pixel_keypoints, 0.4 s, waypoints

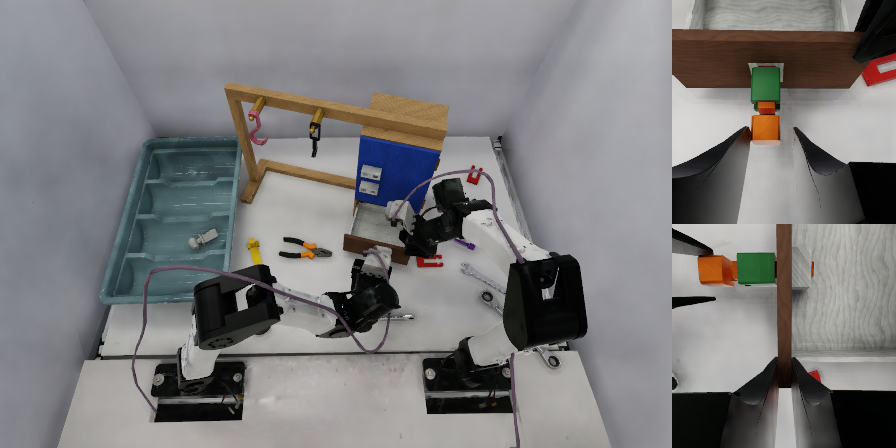R 178 67 965, -62 28 74, 25 -82 52, 10. L 91 120 959, 25 -59 77, 97 22 -14, 36. Camera 942, 1 -53 -85

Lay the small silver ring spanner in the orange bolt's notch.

R609522500569545502571535497 L523639464545586467520577468
